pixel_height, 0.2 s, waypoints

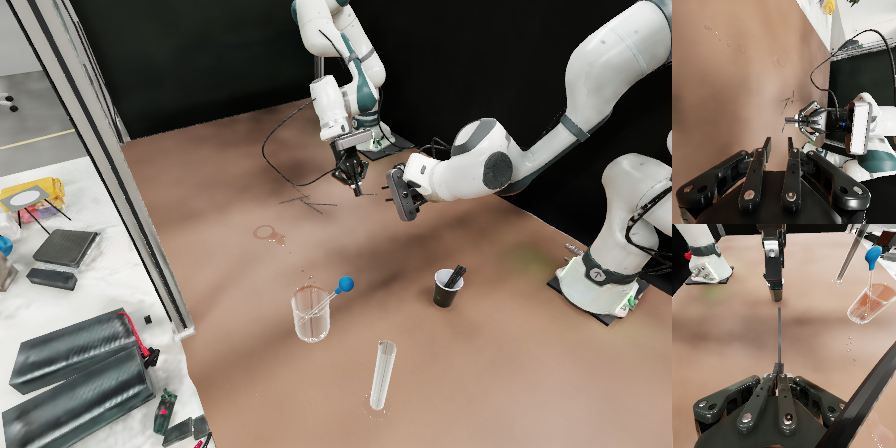R 67 626 886, 32 82 -48, -84 1 -54, 3. L 144 553 777, -45 61 66, -33 -80 51, 30. Camera 789, 0 65 76, 100 0 0

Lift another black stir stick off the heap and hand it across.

R359192166497500499497 L387193233501500501499
